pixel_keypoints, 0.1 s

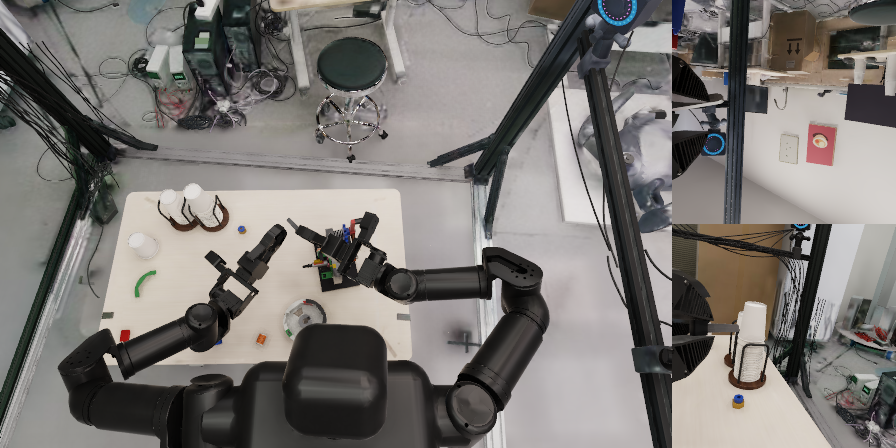R -95 21 1102, -80 -38 47, 36 33 87, 12. L -154 19 1105, 59 -79 19, -12 -32 -94, 23. Camera 1288, -1 -38 -93

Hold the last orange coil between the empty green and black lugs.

R501540487466516502469519492 L410580494434522485440532505
